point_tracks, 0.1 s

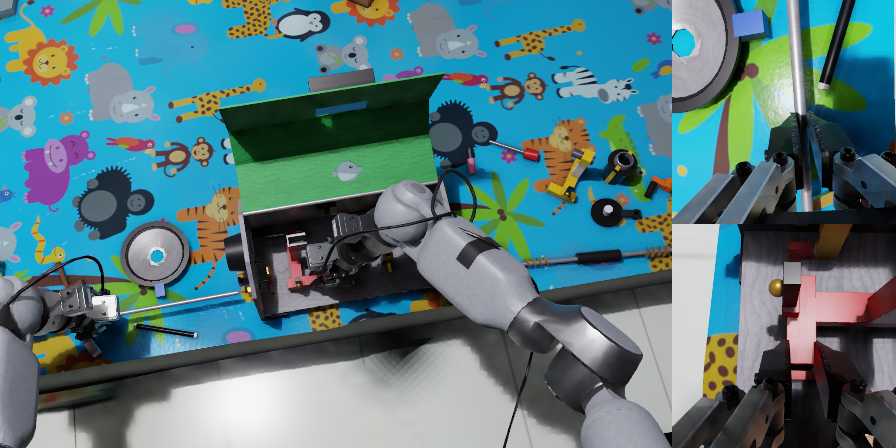R -43 105 1383, -49 39 78, -18 -92 35, 18. L -407 166 1358, 22 14 96, 18 97 -18, 8. Camera 1605, 0 -36 -93
0: (345.0, 257.2, 1.290)
1: (314.5, 289.8, 1.377)
2: (311.2, 270.7, 1.390)
10: (78.6, 312.6, 1.243)
11: (115.9, 321.8, 1.356)
12: (114.0, 306.9, 1.361)

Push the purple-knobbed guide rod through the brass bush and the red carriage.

0: (344.9, 257.0, 1.290)
1: (313.6, 285.2, 1.380)
2: (311.8, 275.1, 1.387)
10: (79.4, 312.3, 1.242)
11: (116.9, 319.4, 1.356)
12: (115.6, 308.6, 1.360)
